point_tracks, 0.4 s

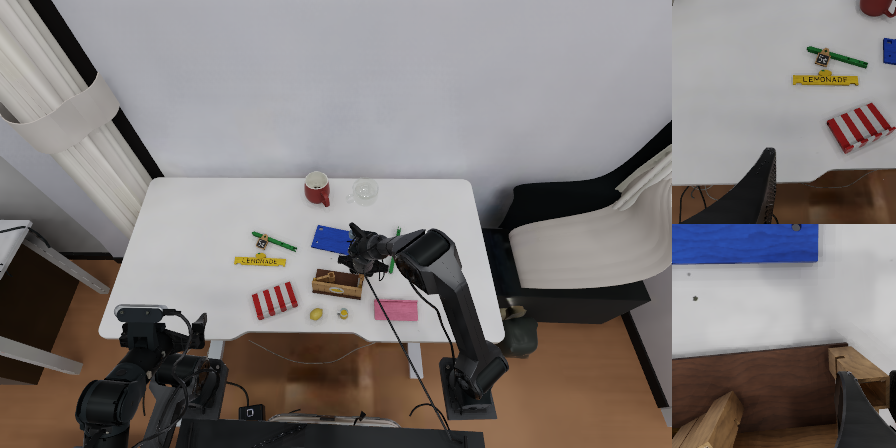R 81 141 1113, 5 38 93, 97 18 -13, 21. L -323 193 746, 5 -30 95, 100 0 -6, 100. Camera 1090, -1 -52 -85
0: (363.4, 258.9, 1.001)
1: (356.0, 269.0, 1.115)
2: (369.2, 271.6, 1.110)
10: (145.6, 357.0, 0.632)
11: (206.6, 319.2, 0.743)
12: (149.4, 318.4, 0.749)

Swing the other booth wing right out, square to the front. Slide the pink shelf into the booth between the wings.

0: (363.5, 256.1, 0.983)
1: (354.5, 266.4, 1.098)
2: (371.1, 269.4, 1.091)
